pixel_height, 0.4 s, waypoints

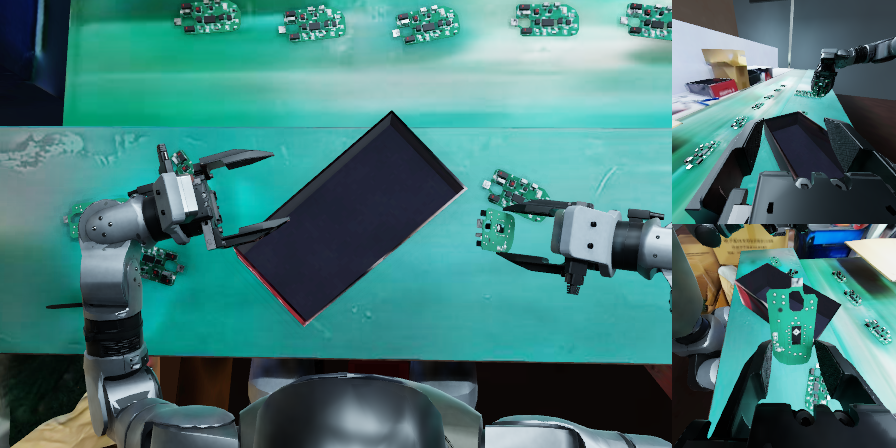R 160 713 45, -86 49 15, 17 -2 99, 43. L -95 678 90, 97 2 25, 25 -3 -97, 66. Camera 849, -4 100 8, 100 4 0

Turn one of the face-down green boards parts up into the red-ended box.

R412204146502490546490 L301187175504518489499
